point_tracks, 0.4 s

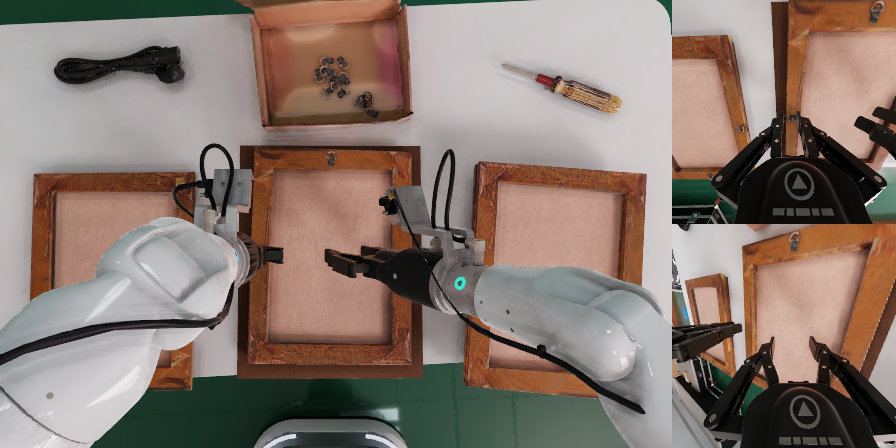R 17 47 804, -50 -9 86, 86 -5 50, 60. L -130 42 793, -1 0 100, 100 0 1, 23. Camera 856, 1 -7 -100
0: (393.5, 267.0, 0.701)
1: (324.2, 256.3, 0.784)
2: (368.7, 252.2, 0.825)
10: (236.8, 256.4, 0.673)
11: (264.9, 251.7, 0.794)
12: (236.9, 251.6, 0.793)

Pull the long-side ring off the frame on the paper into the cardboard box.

0: (394.5, 268.8, 0.705)
1: (326.2, 258.3, 0.789)
2: (370.3, 254.3, 0.829)
10: (238.3, 237.7, 0.654)
11: (265.7, 220.8, 0.771)
12: (252.4, 220.4, 0.772)
